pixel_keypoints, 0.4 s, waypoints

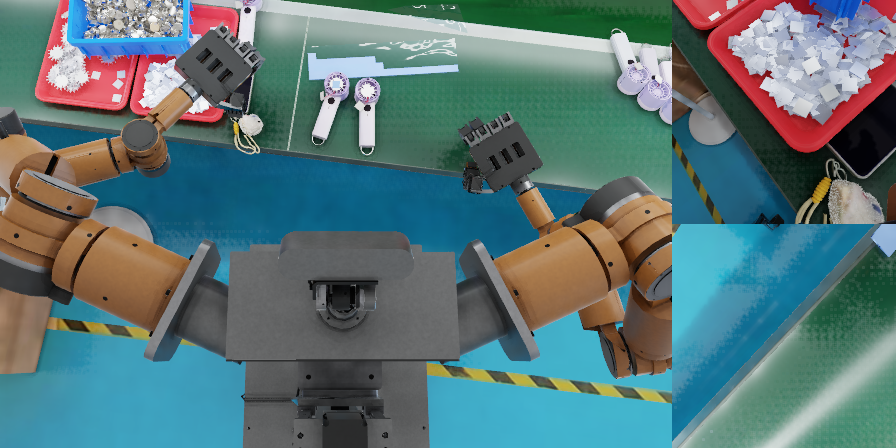R 348 -181 1411, -2 1 100, -12 99 -1, 53, tips -96 -74 148, -105 -127 152, -81 -145 151, -37 -90 43, -19 -109 35. L -235 -341 1358, -9 16 98, 8 -98 17, 63, tips -95 71 152, -112 136 153, -88 155 151, -37 90 42, -19 109 35. Camera 1358, 1 -23 -97

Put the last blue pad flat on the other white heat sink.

R650393497637384497634422497i499499500m500500500r500500499l500500500 L400260500406271499403314500t501501499i500500500m500500500r500500500l500500500
